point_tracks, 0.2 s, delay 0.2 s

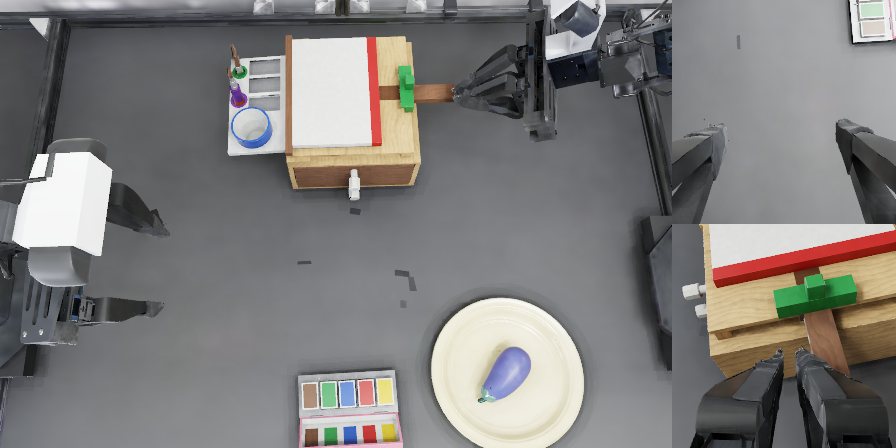R 145 -150 614, -85 7 52, 17 -90 40, 7. L -163 39 487, 59 24 77, 0 95 -30, 61. Camera 679, -1 -30 -95
0: (578.2, 68.4, 0.552)
1: (462.8, 101.7, 0.609)
2: (464.5, 82.8, 0.620)
10: (15.1, 237.6, 0.394)
11: (149.9, 312.3, 0.475)
12: (158.7, 224.4, 0.499)

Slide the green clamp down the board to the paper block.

0: (539.9, 46.8, 0.584)
1: (434.1, 86.6, 0.634)
2: (432.7, 71.9, 0.641)
10: (15.1, 237.7, 0.394)
11: (149.8, 312.4, 0.475)
12: (158.7, 224.4, 0.499)
